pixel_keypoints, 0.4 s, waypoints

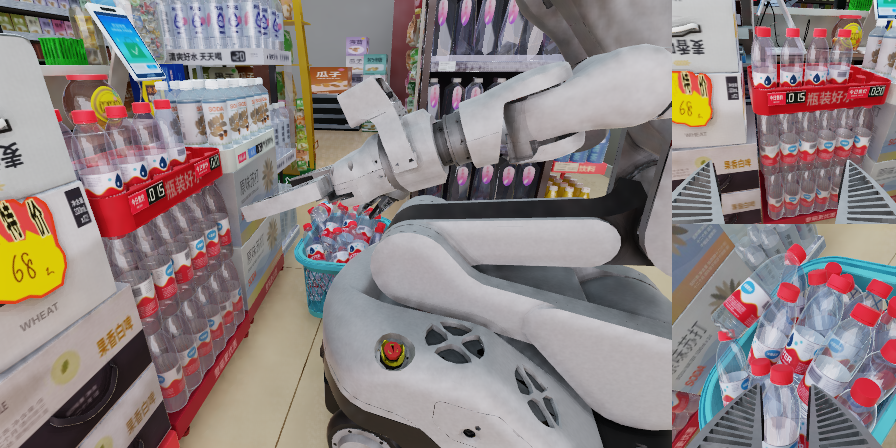R 99 -35 1149, -56 59 58, 80 20 56, 43. L -87 -39 508, -86 22 47, 36 -39 85, 119. Camera 782, 0 -91 -40

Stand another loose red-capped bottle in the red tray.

R538468533508497534525504535 L513424500461440497414484504
